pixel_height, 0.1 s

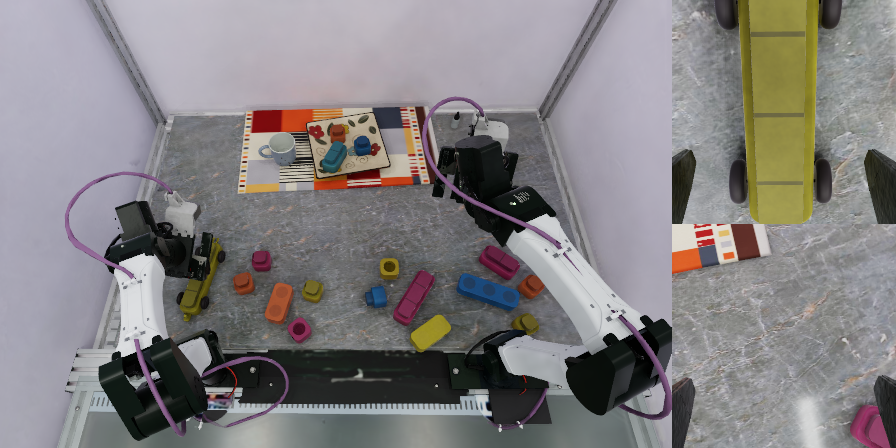R 244 709 495, 15 55 82, 99 -1 -17, 86. L -353 857 381, 9 87 49, 98 1 -20, 79. Camera 951, -3 87 49, 100 3 0

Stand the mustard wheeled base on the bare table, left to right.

L191266089500500500499
